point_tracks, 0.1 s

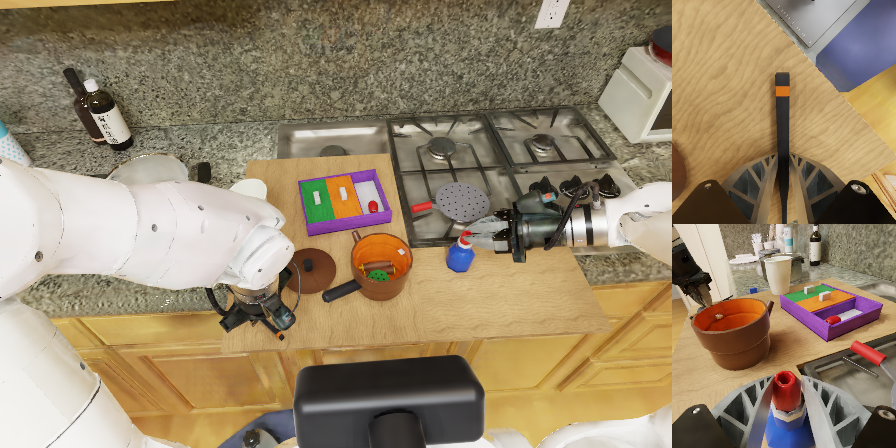R 260 24 780, -88 9 47, 29 -67 68, 23. L -146 172 766, -13 53 84, -67 57 -47, 8. Camera 722, -3 -65 -76
0: (540.7, 231.5, 0.723)
1: (470.3, 244.6, 0.765)
2: (471.8, 229.1, 0.794)
10: (256.7, 289.7, 0.666)
11: (253.3, 319.8, 0.760)
12: (264.5, 309.8, 0.773)

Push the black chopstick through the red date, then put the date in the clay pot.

0: (540.6, 231.4, 0.723)
1: (470.5, 242.5, 0.769)
2: (471.6, 230.9, 0.790)
10: (257.3, 289.7, 0.666)
11: (249.5, 323.1, 0.755)
12: (268.3, 306.5, 0.777)
